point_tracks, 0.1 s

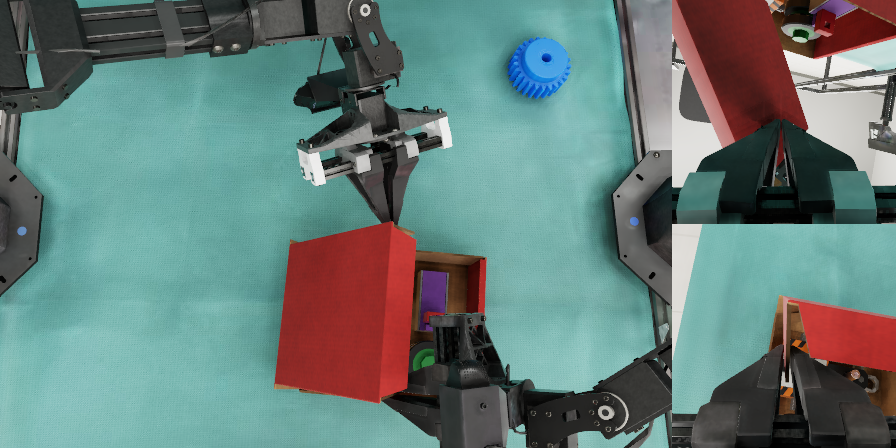R 52 166 590, -80 10 59, -4 -99 11, 2. L 55 -7 629, 19 92 34, 92 -29 27, 0. Camera 786, 2 -22 -98
0: (506.5, 401.0, 0.519)
1: (389.4, 403.9, 0.589)
2: (388.2, 380.6, 0.591)
10: (368.6, 104.6, 0.588)
11: (396.3, 214.7, 0.631)
12: (379.3, 220.1, 0.626)

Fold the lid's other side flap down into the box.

0: (506.6, 401.2, 0.520)
1: (389.6, 403.1, 0.589)
2: (388.5, 381.8, 0.591)
10: (371.0, 115.7, 0.591)
11: (395.9, 225.3, 0.634)
12: (379.0, 230.4, 0.628)
